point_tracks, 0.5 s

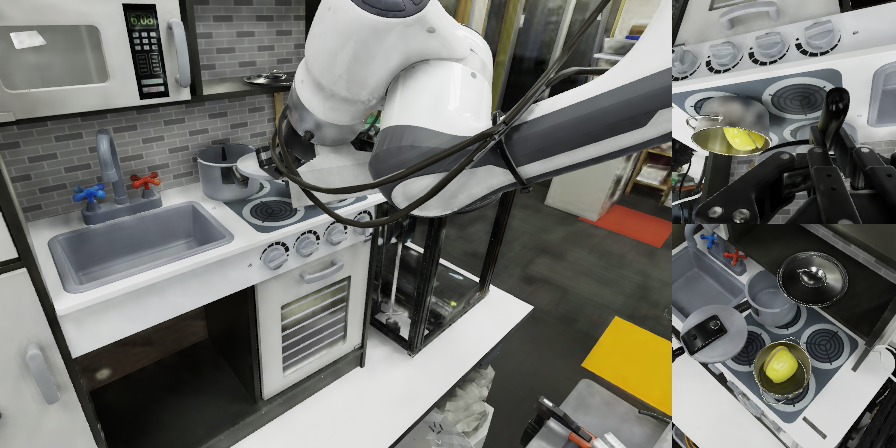R -62 -68 620, -29 34 90, -91 17 -36, 14. Camera 377, 4 -87 -49
0: (313.8, 136.1, 0.512)
1: (305.0, 176.8, 0.626)
2: (283.1, 179.9, 0.613)

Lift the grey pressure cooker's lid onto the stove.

0: (349.8, 184.6, 0.507)
1: (330.0, 217.5, 0.618)
2: (317.5, 219.9, 0.611)
